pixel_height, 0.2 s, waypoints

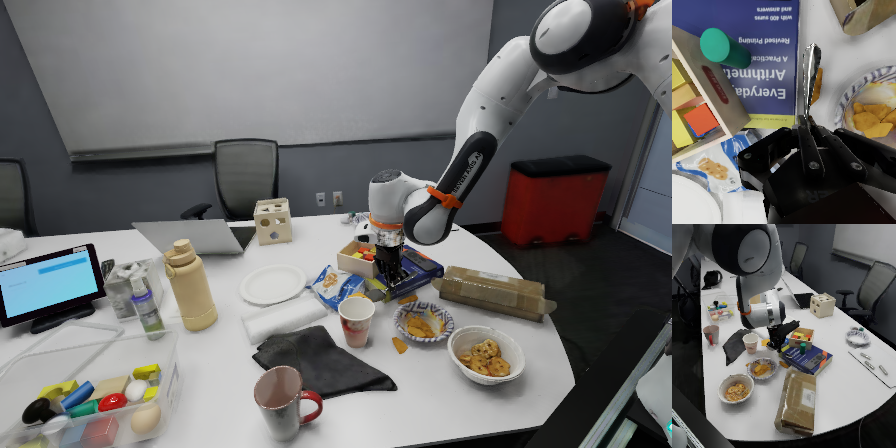R 117 565 773, 5 99 13, 48 8 -87, 7. Camera 630, -3 42 91, 100 7 0

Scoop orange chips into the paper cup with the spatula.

R393274102500499498494
